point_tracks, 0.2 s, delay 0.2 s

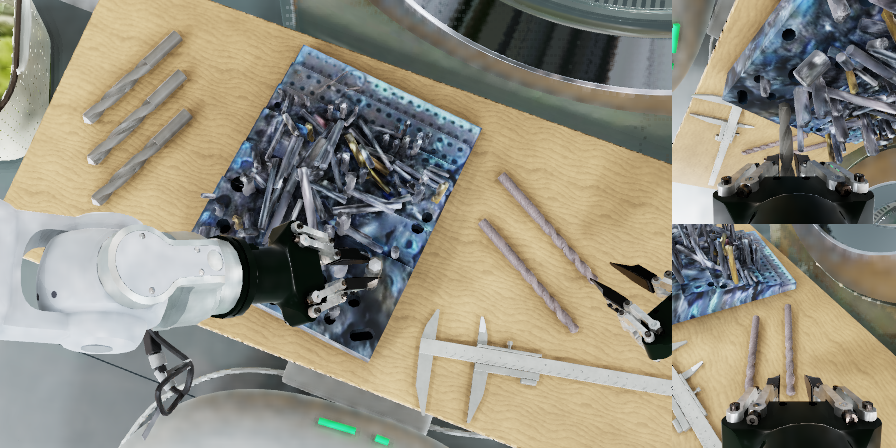R 294 56 932, -44 -39 81, 78 -62 13, 27. L 34 45 847, 70 1 72, -20 -96 21, 16. Camera 1221, 0 -21 -98
0: (695.2, 330.3, 0.835)
1: (592.3, 290.0, 0.929)
2: (624.3, 262.8, 0.935)
10: (279.5, 274.2, 0.761)
11: (366.6, 252.7, 0.851)
12: (374.3, 287.9, 0.844)

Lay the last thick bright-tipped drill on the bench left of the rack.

0: (695.3, 330.3, 0.835)
1: (592.4, 289.9, 0.929)
2: (624.2, 262.9, 0.935)
10: (276.0, 271.2, 0.740)
11: (367.4, 257.3, 0.828)
12: (371.8, 277.6, 0.824)
